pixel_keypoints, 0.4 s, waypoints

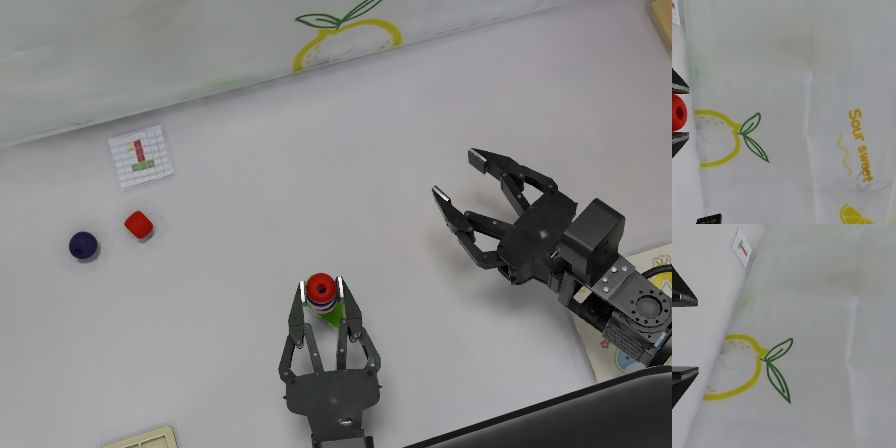R 123 -44 827, -70 -61 38, 69 -71 14, 46. L -14 66 798, -11 -97 22, 99 -10 6, 28. Camera 928, 0 -19 -98

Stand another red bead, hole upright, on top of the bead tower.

R719546500600472499647397500 L499793506497601505476605507
